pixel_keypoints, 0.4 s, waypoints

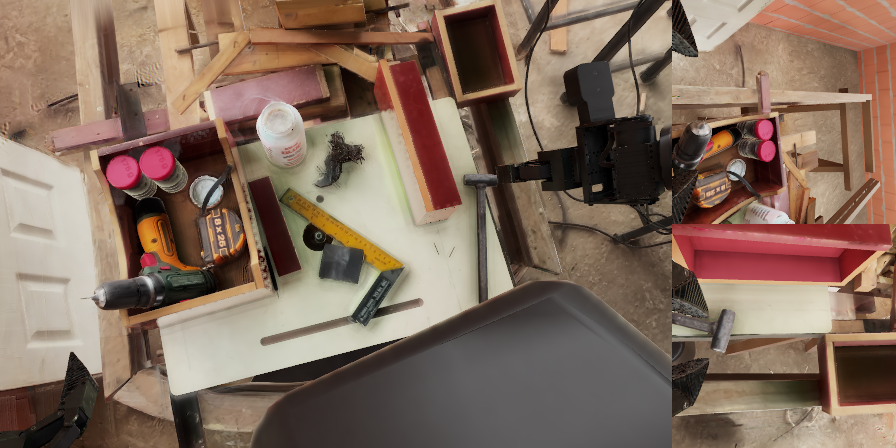R 285 -86 857, -24 -6 97, 96 -18 23, 39. L -343 141 612, -12 -67 74, 99 -13 4, 95. Camera 923, 0 -20 -98

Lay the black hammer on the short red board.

R704441522648457522678455519
